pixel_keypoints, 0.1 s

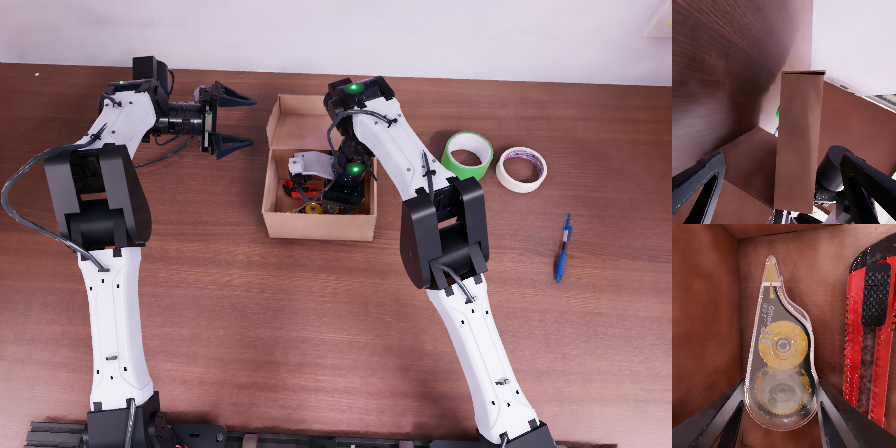R -9 -31 873, -31 63 71, 2 -74 67, 47. L -165 -192 899, 94 -3 35, 19 -79 -59, 79. Camera 802, 0 -45 -89

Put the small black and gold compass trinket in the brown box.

R518407506497485521496472488 L347344500415310498411385502
